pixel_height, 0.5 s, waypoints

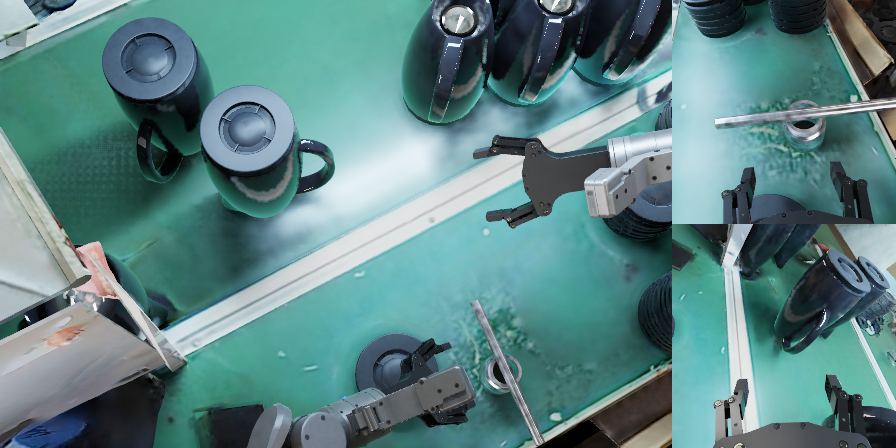R 182 873 312, -93 36 -4, -25 -55 80, 72. L 153 1019 101, 74 58 34, 37 7 -93, 71. Camera 1087, 0 96 29, 100 0 0

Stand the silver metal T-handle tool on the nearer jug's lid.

R495183216506496499500 L471382054494502494501
